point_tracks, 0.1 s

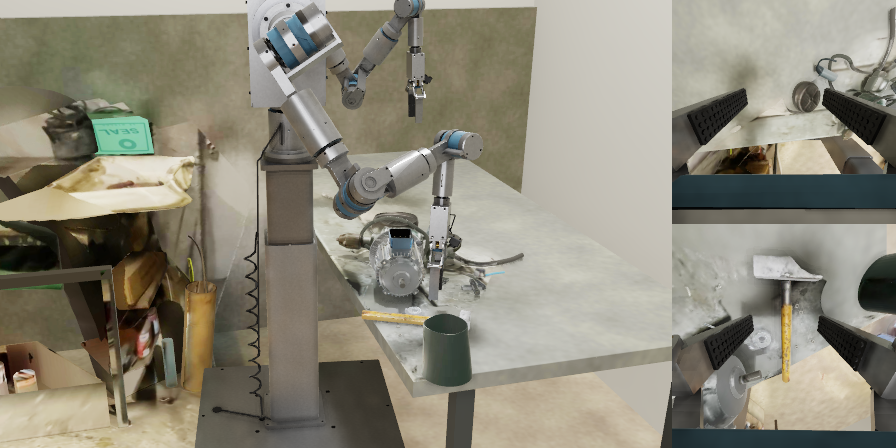R 234 164 1818, -4 98 19, -23 17 -96, 81. L 252 -328 2449, 3 95 32, 12 32 -94, 93. Base. Camera 857, 0 -94 -34
0: (438.7, 244.0, 1.796)
1: (437.5, 288.3, 1.866)
2: (432.9, 299.3, 1.770)
10: (415.3, 83.0, 2.410)
11: (419.1, 124.4, 2.396)
12: (411.4, 117.5, 2.502)
base: (0.000, 0.000, 0.000)

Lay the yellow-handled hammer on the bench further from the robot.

0: (438.9, 254.4, 1.801)
1: (436.8, 300.5, 1.852)
2: (434.1, 307.3, 1.795)
10: (415.4, 83.0, 2.410)
11: (419.1, 124.4, 2.396)
12: (411.4, 117.6, 2.502)
